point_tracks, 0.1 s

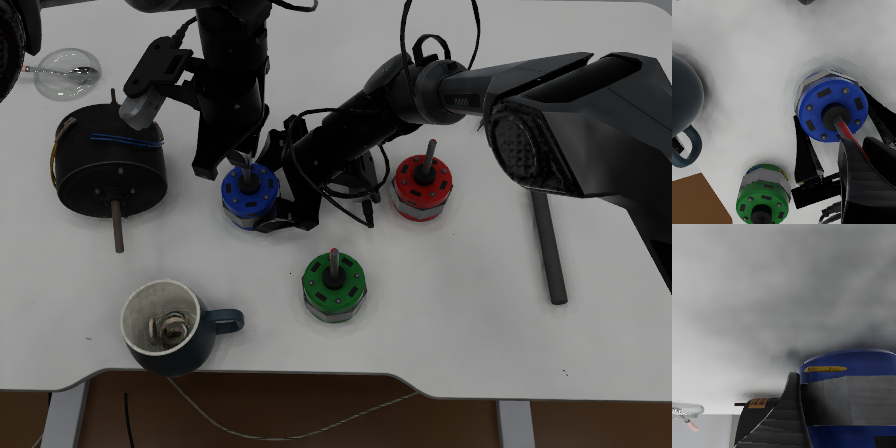R -88 -32 759, -68 41 61, 13 88 -45, 70. L -102 -77 669, -1 45 89, 32 -84 43, 8. Camera 685, 1 -45 -89
0: (330.1, 150.3, 0.687)
1: (261.3, 166.9, 0.780)
2: (267.0, 230.2, 0.739)
10: (224.6, 79.6, 0.562)
11: (246.4, 142.6, 0.675)
12: (236.3, 163.5, 0.662)

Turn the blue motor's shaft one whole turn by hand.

0: (330.1, 150.3, 0.687)
1: (261.7, 171.1, 0.777)
2: (266.5, 225.6, 0.742)
10: (224.7, 79.7, 0.561)
11: (244.9, 145.7, 0.673)
12: (237.8, 160.4, 0.664)
